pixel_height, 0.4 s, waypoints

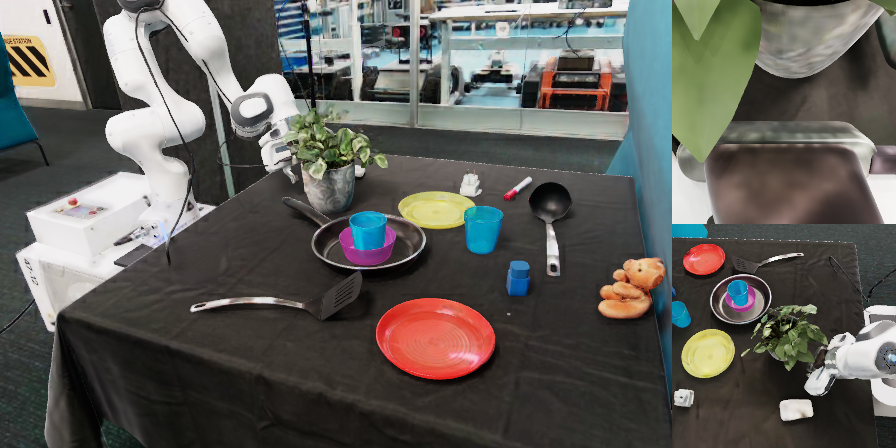R -115 481 1236, 29 87 -41, -81 0 -58, 61. Camera 533, -3 46 89, 100 7 0

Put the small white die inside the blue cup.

R307186019500500500501
